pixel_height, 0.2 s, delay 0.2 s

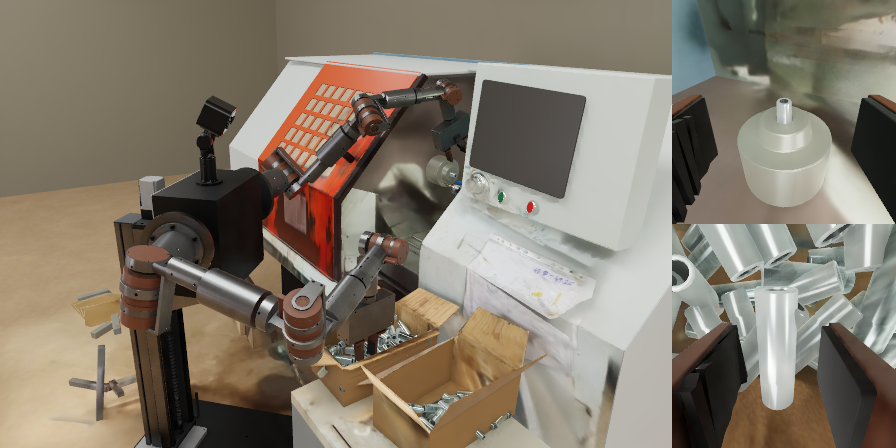R 71 742 1133, 0 100 1, 77 -1 64, 32. L 447 455 2015, 29 89 35, -79 43 -43, 58. Base. Head 16 28. Camera 832, 0 34 94, 100 0 0

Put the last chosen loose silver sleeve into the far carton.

R365356082500500500468 L456154376500500500499 B500500500
